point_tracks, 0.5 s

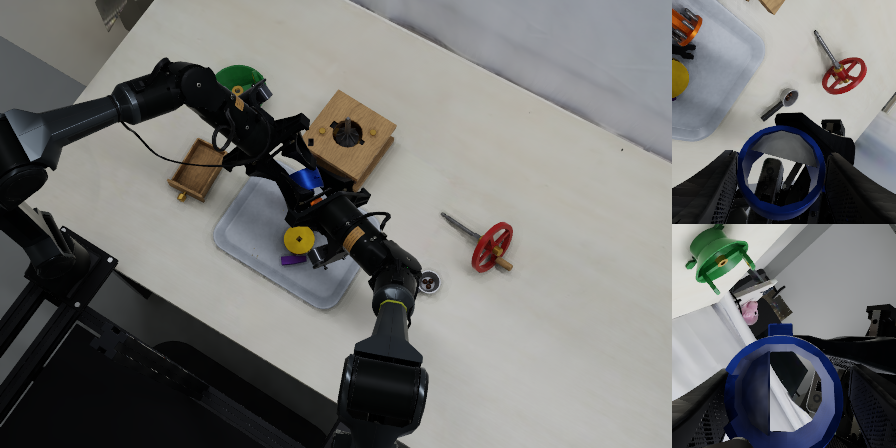R -55 -71 1164, -63 -66 42, -69 23 -69, 65. L -64 -88 1160, 63 48 61, 78 -34 -53, 51. Camera 1307, 0 -31 -95
0: (349.8, 229.1, 1.114)
1: (320.3, 174.0, 1.193)
2: (281.3, 183.9, 1.135)
10: (241.0, 124.4, 1.087)
11: (312.2, 159.0, 1.141)
12: (278.3, 176.3, 1.179)

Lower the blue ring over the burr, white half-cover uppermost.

0: (360.9, 239.5, 1.106)
1: (331.7, 183.5, 1.186)
2: (292.4, 193.0, 1.128)
10: (240.3, 123.4, 1.085)
11: (309.6, 158.7, 1.143)
12: (279.9, 174.1, 1.175)
